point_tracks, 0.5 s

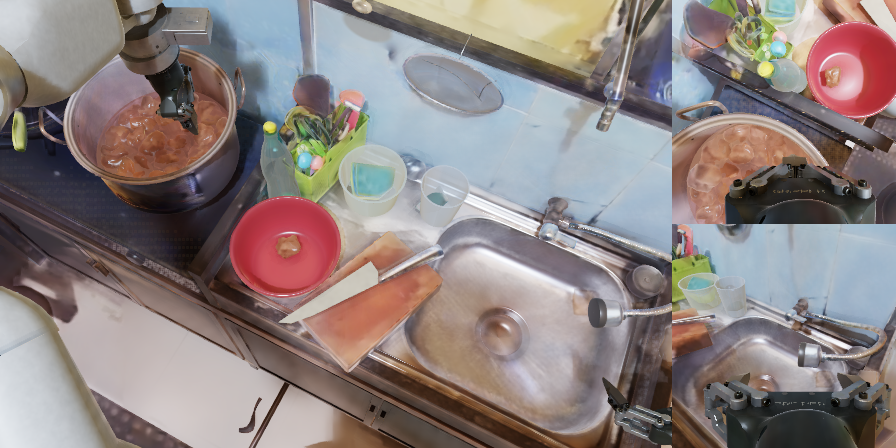R 437 215 809, -13 -45 88, 99 -14 7, 102. L -229 -151 908, 8 43 90, 0 90 -43, 0. Camera 1007, 0 -44 -90
0: (694.2, 437.0, 0.703)
1: (596.8, 378.6, 0.805)
2: (676.4, 365.2, 0.813)
10: (170.0, 82.9, 0.799)
11: (195.1, 136.3, 0.903)
12: (196.5, 126.1, 0.912)

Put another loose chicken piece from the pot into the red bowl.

10: (154.6, 97.7, 0.854)
11: (184.0, 158.1, 0.946)
12: (186.9, 125.1, 0.976)
